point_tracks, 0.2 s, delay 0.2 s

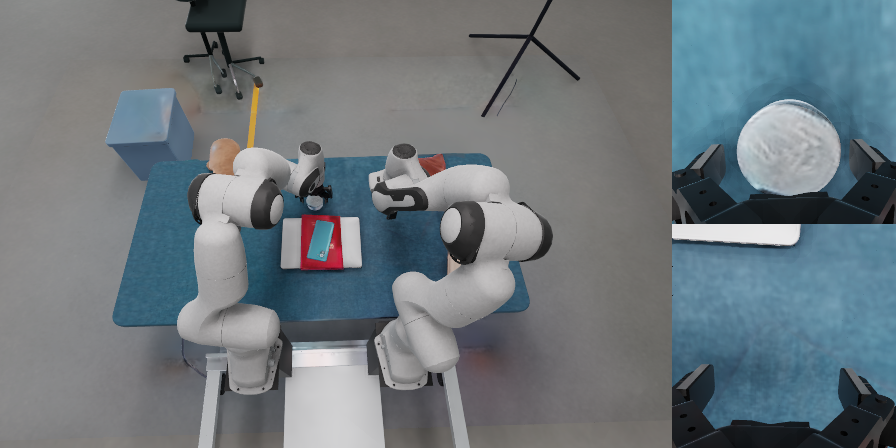R 195 -64 1316, -1 46 89, -5 -89 46, 85. L -88 -94 1425, -2 46 89, 100 2 1, 85. Camera 1253, 1 -46 -89
0: (393.0, 189.6, 1.209)
1: (389.7, 219.3, 1.292)
2: (386.3, 195.2, 1.340)
10: (313.1, 184.1, 1.319)
11: (327.2, 201.1, 1.426)
12: (301.4, 200.6, 1.425)

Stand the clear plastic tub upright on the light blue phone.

0: (393.0, 189.6, 1.209)
1: (389.7, 219.3, 1.292)
2: (386.3, 195.1, 1.340)
10: (313.3, 185.3, 1.327)
11: (321.9, 201.8, 1.434)
12: (307.2, 201.5, 1.434)
